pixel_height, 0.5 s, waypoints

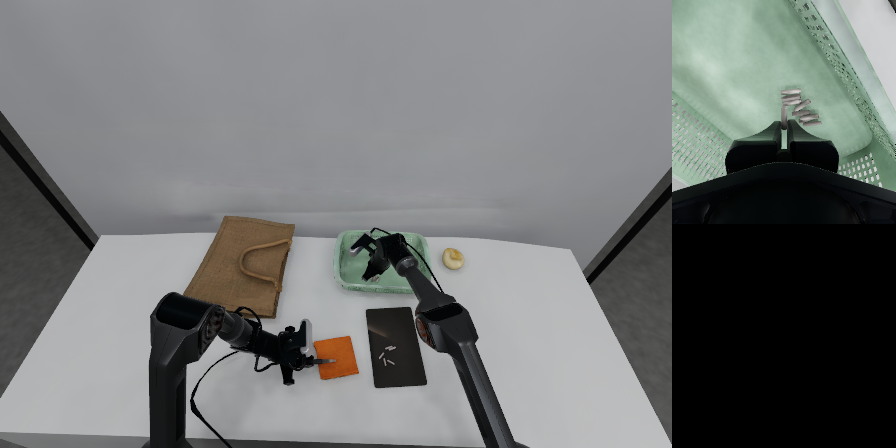R 107 930 656, -10 94 33, -68 18 -71, 4. L -91 951 373, 61 79 6, -6 -2 100, 13. Camera 989, -1 74 67, 100 2 0

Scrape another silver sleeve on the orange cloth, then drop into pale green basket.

R377269056499500499496 L308361038500500500487
